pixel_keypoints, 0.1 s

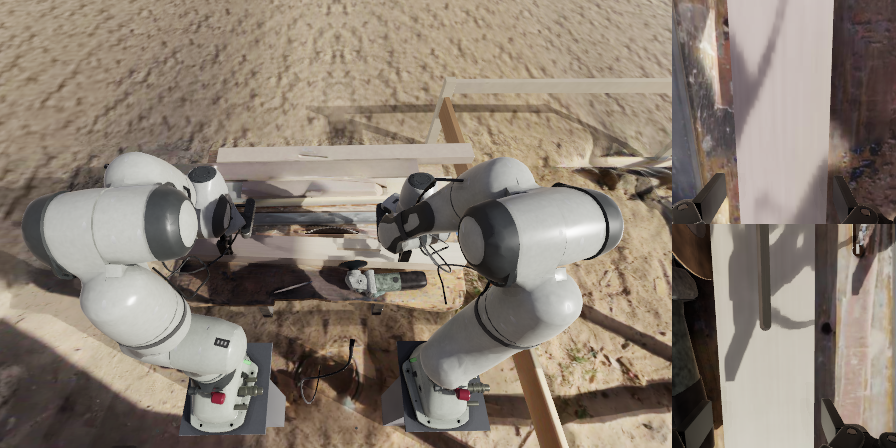R 210 80 1181, -2 53 85, 4 -85 53, 88. L -339 57 1186, -1 53 85, -4 85 -53, 88. Camera 1109, 1 -53 -85

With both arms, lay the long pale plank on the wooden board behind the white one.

R569511508 L390500508396551507402508507
